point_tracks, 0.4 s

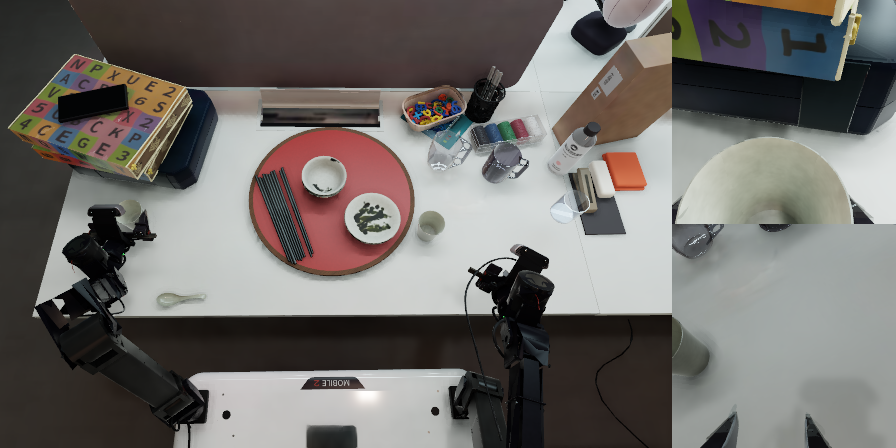R 355 103 905, 16 -41 90, 89 46 5, 31. L -511 -24 1029, 0 -73 68, 100 1 1, 66. Camera 1024, 1 -39 -92
0: (510.8, 303.2, 0.797)
1: (488.7, 265.8, 0.903)
2: (509.0, 276.4, 0.906)
10: (112.3, 252.1, 0.947)
11: (147.3, 214.5, 1.029)
12: (112.7, 214.3, 1.029)

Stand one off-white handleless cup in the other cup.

0: (496.0, 312.4, 0.780)
1: (458.8, 273.9, 0.889)
2: (502.7, 285.0, 0.891)
10: (135.8, 251.2, 0.941)
11: (163.6, 214.3, 1.023)
12: (145.8, 213.2, 1.023)
